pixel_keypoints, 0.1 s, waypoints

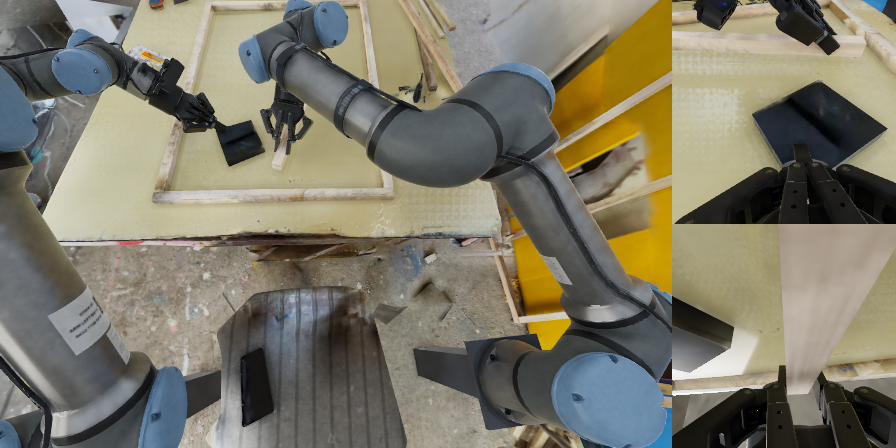R -140 -196 740, -20 93 31, 97 23 -6, 25. L -315 -265 779, 74 36 57, -11 90 -43, 0. Camera 648, 5 -38 -93

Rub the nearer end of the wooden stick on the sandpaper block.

R456318509445389504452391506 L341318500386361500388353500
